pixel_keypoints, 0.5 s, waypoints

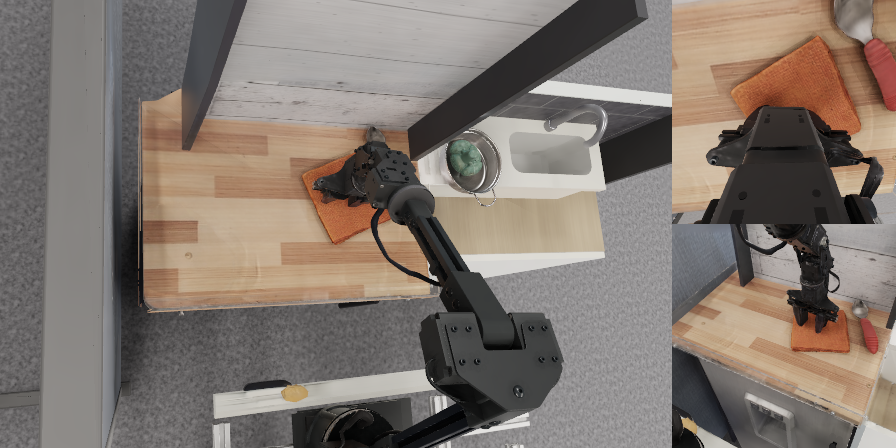R 6 -39 767, -33 16 93, 94 12 32, 28. Camera 716, 34 -19 -92

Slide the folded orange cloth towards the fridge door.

R449465438408491445446497448
